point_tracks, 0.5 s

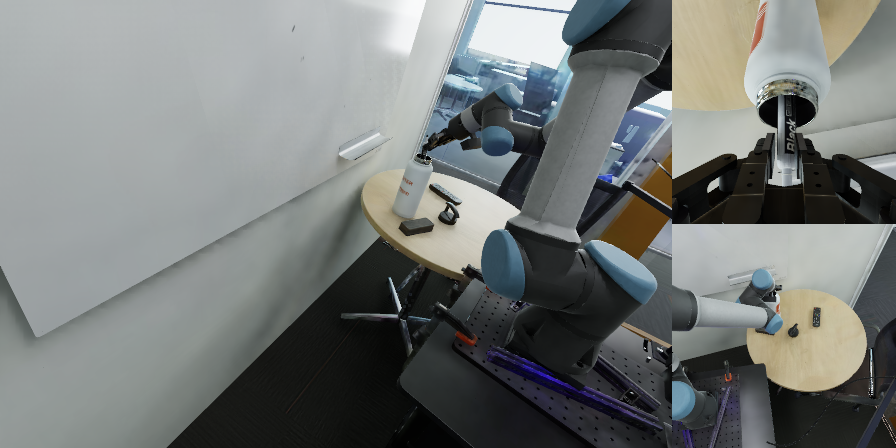R 318 -263 1123, -52 27 81, -79 21 -58, 16. Camera 625, 20 -80 -56
0: (459.2, 128.2, 1.026)
1: (433.4, 145.8, 1.134)
2: (426.7, 146.6, 1.113)

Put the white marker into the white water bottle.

0: (458.5, 132.0, 1.031)
1: (431.4, 149.6, 1.134)
2: (427.7, 150.0, 1.122)
